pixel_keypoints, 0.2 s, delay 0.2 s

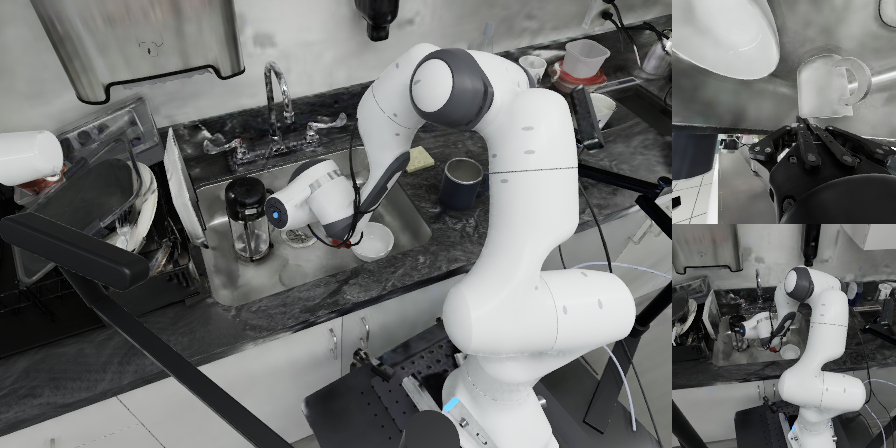R 51 -90 1244, 55 -20 81, -80 -39 44, 4. Camera 997, 0 -66 -75

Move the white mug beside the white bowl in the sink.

R494472508521462509516458506
